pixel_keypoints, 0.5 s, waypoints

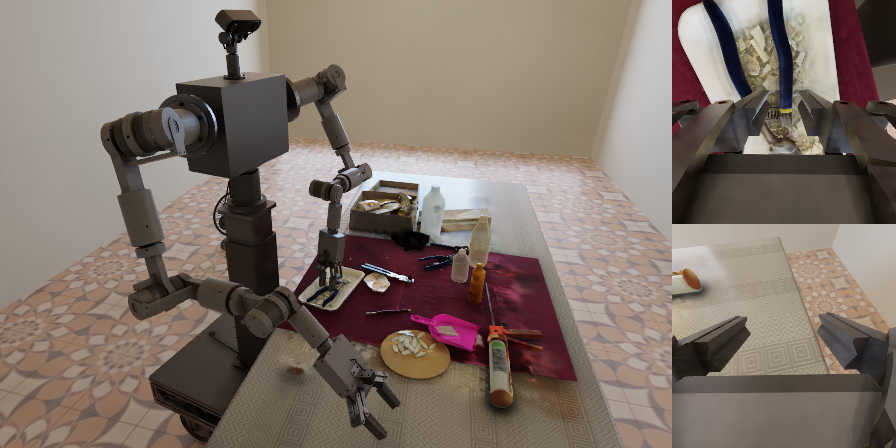R 116 421 915, 66 75 -1, -43 36 -83, 74. L -32 221 1546, -10 94 33, -73 -30 61, 33. Base. Camera 910, 0 -90 -44

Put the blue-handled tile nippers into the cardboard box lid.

R517730500560769500546818500 L493549501484589503496599499 B500500500
